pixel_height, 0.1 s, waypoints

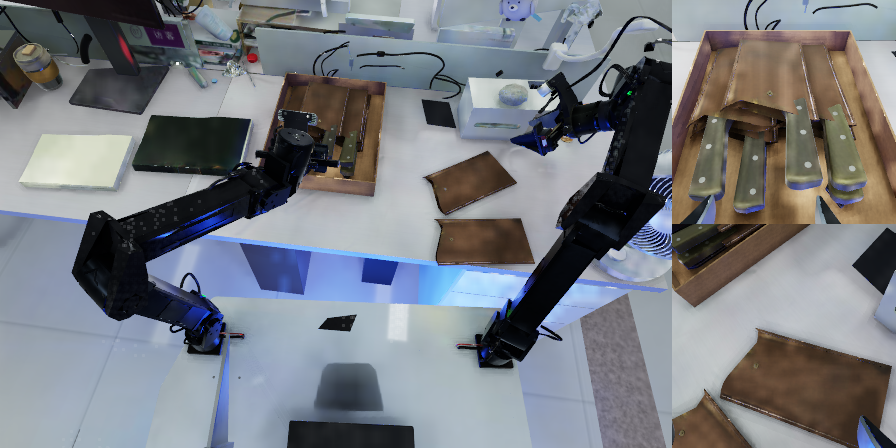R 399 615 575, -61 69 39, 67 19 71, 87. L -65 652 568, 16 46 87, 98 -1 -17, 48. Camera 847, 0 87 50, 100 0 0

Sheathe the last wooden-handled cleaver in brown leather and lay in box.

R526132233500500500501 L305148188498500502501
